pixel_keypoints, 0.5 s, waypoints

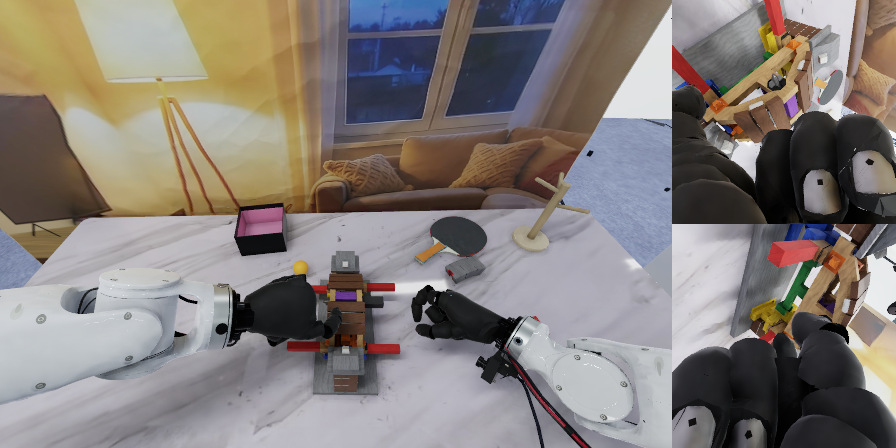R 148 178 532, -88 40 26, -4 47 -88, 9, tips -49 -120 187, -39 -136 193, -50 -116 104, -25 -109 113, -14 -106 107. L -51 149 490, 20 39 90, 92 -38 -4, 68, tips -42 96 214, -27 176 219, -23 116 122, -2 109 119, 11 106 112. Camera 619, -2 -72 -69

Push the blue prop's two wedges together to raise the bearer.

R632659542567669536567681553t505495497i503507494m500500500l500500500 L416604548473616520438655508t508508499i508488498l500500500
